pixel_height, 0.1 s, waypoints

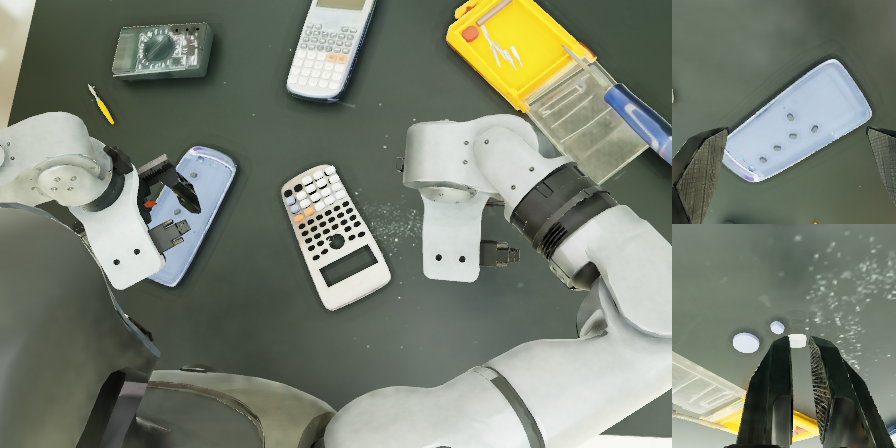R -37 663 269, 3 97 23, -99 -1 15, 9. L -345 613 239, 0 100 -1, -91 -1 -41, 79. Camera 702, -24 91 34, 97 25 0

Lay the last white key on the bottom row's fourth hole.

R379183039499471500494 L158231091500500500501
